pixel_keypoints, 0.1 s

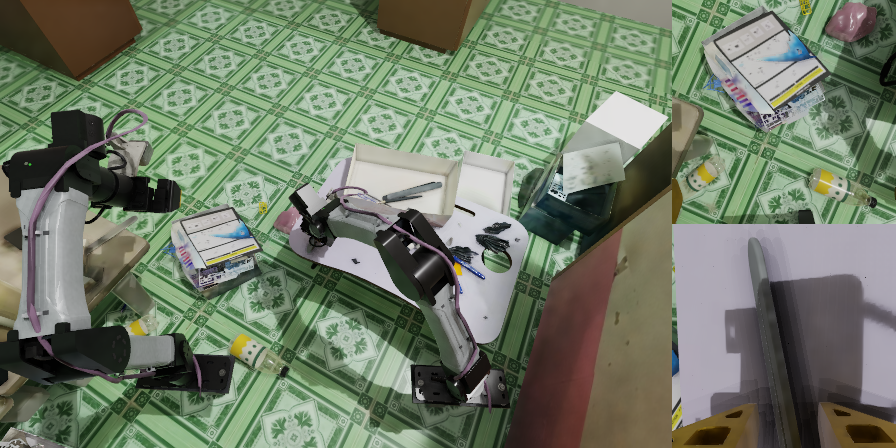R -51 14 1022, -12 8 99, 85 52 6, 26. L -374 -51 722, 5 8 100, 100 4 -5, 94. Camera 896, -1 -52 -85

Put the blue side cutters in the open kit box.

R490501494479500496496515494 L273445500
